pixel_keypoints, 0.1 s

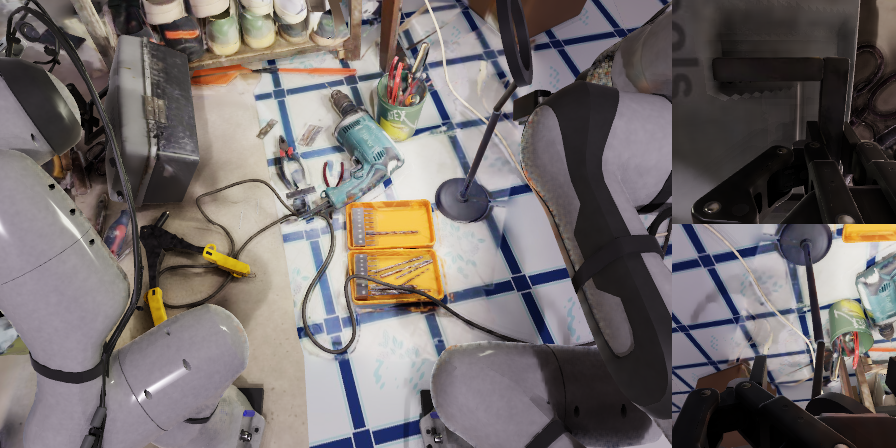R 303 -146 655, 1 -3 100, -100 0 1, 89. L -531 -215 1019, 54 30 78, -81 43 39, 18. Camera 919, -1 -49 -87

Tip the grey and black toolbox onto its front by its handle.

L211318528261365524267358532
